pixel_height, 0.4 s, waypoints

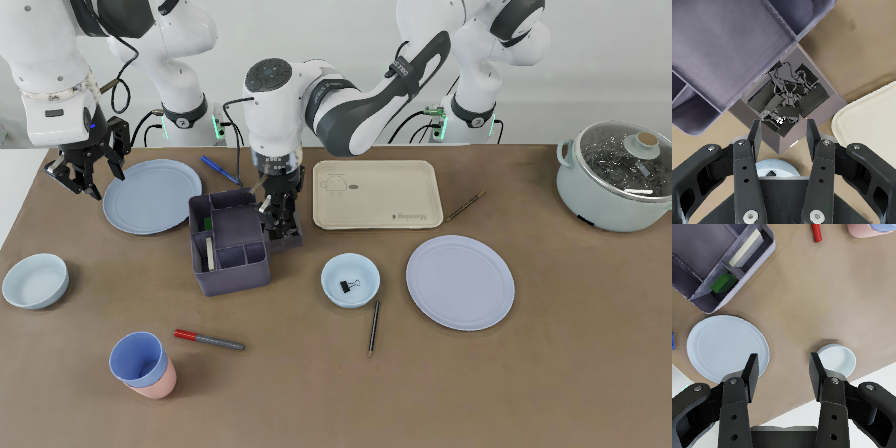R -367 594 501, -6 100 -1, -51 -4 -86, 48. L -91 769 569, -1 100 -1, 49 1 87, 47. Camera 886, 2 81 58, 100 -2 0

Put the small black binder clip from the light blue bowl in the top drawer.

R106183292500500500501 L308201126502424500501
